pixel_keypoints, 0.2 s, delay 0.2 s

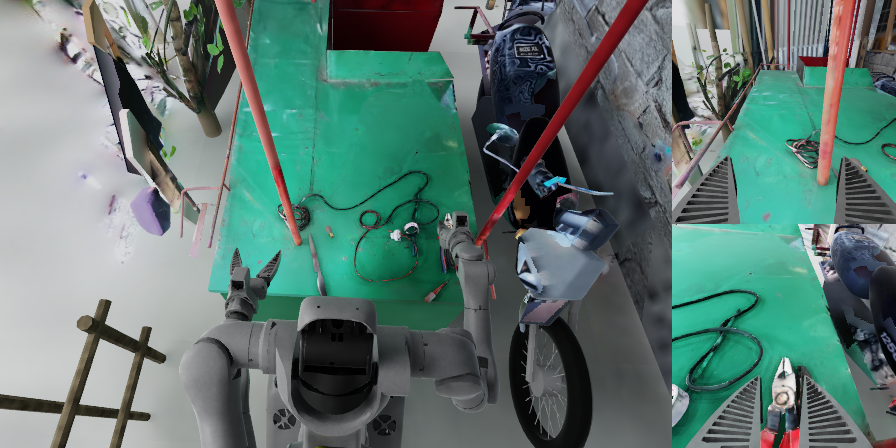R 397 -1 1432, 9 -32 94, 100 0 -9, 46. L -233 87 1220, 7 -64 77, 100 5 -5, 118. Camera 1291, 1 -48 -88

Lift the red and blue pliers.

R618517505604500505620500505
